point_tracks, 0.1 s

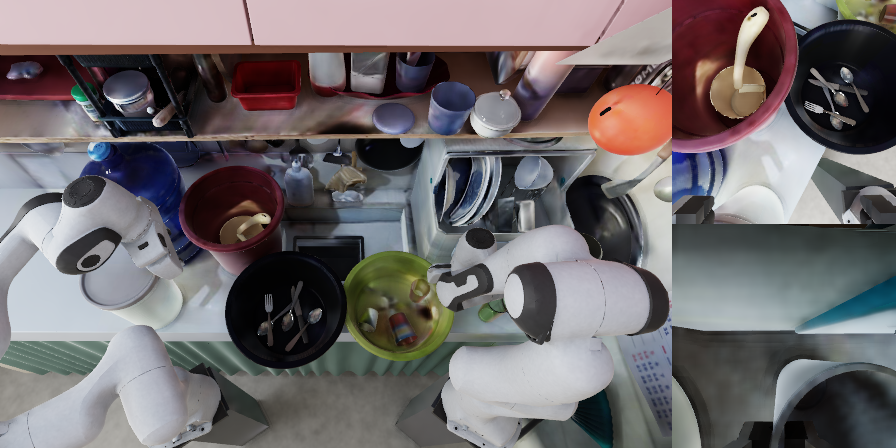R 377 179 1210, 8 51 86, 100 -4 -7, 6. L -386 54 927, 16 39 91, 50 76 -42, 78. Camera 1233, 0 -51 -86
0: (466.7, 265.7, 1.107)
1: (454.5, 282.2, 1.211)
2: (463.0, 282.0, 1.209)
10: (141.1, 227.5, 0.819)
11: (179.1, 263.7, 0.907)
12: (165.4, 231.2, 0.948)

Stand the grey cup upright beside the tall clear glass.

0: (466.6, 265.8, 1.107)
1: (455.2, 282.2, 1.211)
2: (462.3, 282.0, 1.209)
10: (138.7, 226.3, 0.820)
11: (177.1, 263.5, 0.905)
12: (164.0, 231.4, 0.948)
